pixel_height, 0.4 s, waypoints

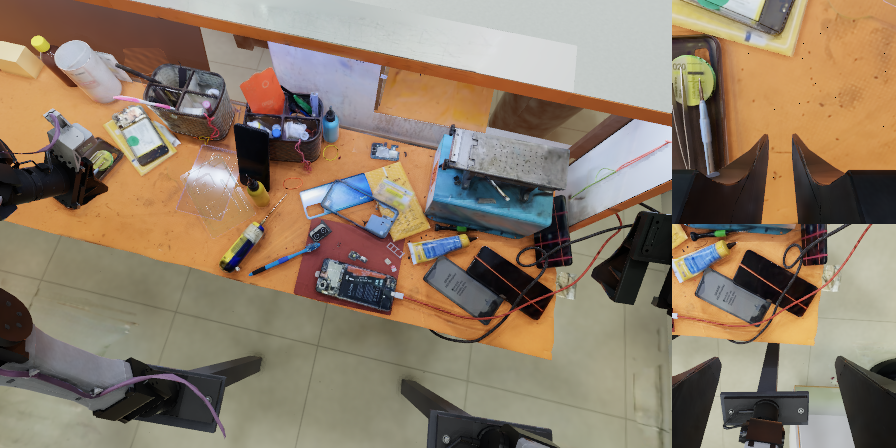R 370 447 68, 8 86 51, 99 0 -16, 87. L -493 698 297, 32 77 55, 82 6 -56, 17. Camera 774, 0 96 29, 100 0 0

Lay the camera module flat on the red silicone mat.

R638276327500500500500 L131197107509508489503
